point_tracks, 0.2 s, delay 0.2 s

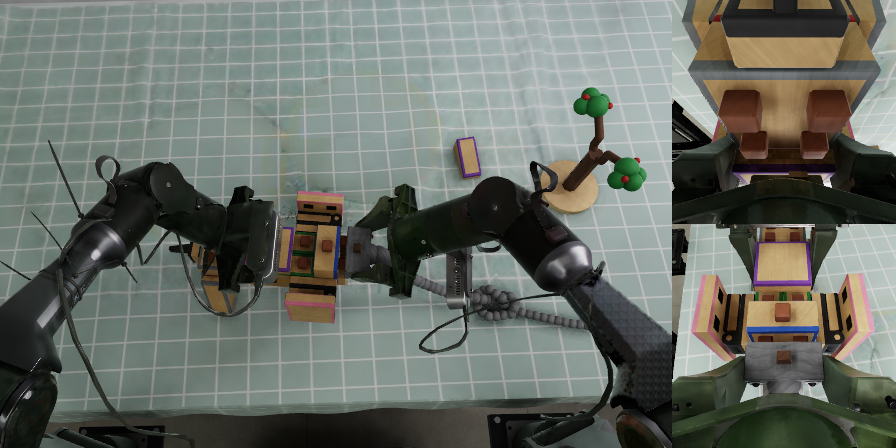R 38 37 747, -65 24 72, 9 -92 38, 63. L -93 44 790, 52 36 78, 8 -92 38, 63. Camera 856, 0 -38 -93
0: (434.8, 231.5, 0.660)
1: (362.7, 282.1, 0.731)
2: (366.9, 223.2, 0.763)
10: (211.2, 225.0, 0.697)
11: (273.5, 228.2, 0.806)
12: (266.2, 284.0, 0.775)

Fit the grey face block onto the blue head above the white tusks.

0: (429.4, 230.9, 0.659)
1: (358.0, 266.7, 0.737)
2: (360.0, 237.0, 0.753)
10: (213.2, 230.3, 0.711)
11: (270.1, 249.6, 0.813)
12: (265.9, 277.3, 0.795)
